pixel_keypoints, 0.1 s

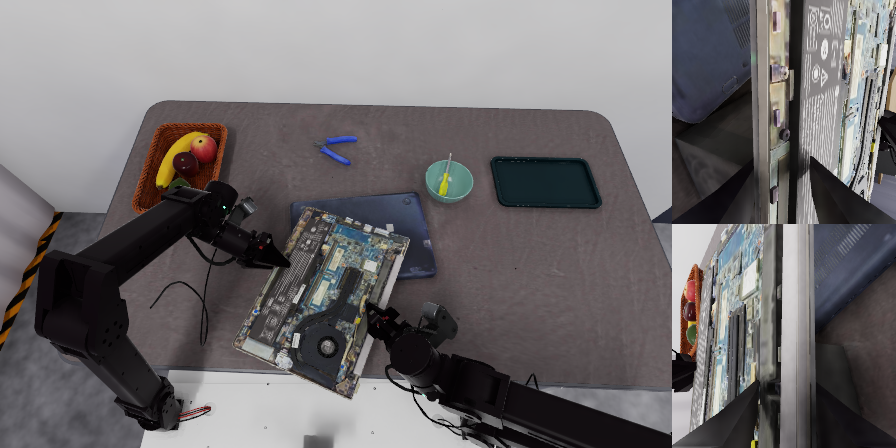R 73 168 727, -44 -40 80, 55 59 60, 30. L -112 85 785, 80 47 36, 52 -24 -82, 30. Camera 849, -1 -49 -87

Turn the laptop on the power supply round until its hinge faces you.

R562722477531642497534651472 L405508511457555505454556476
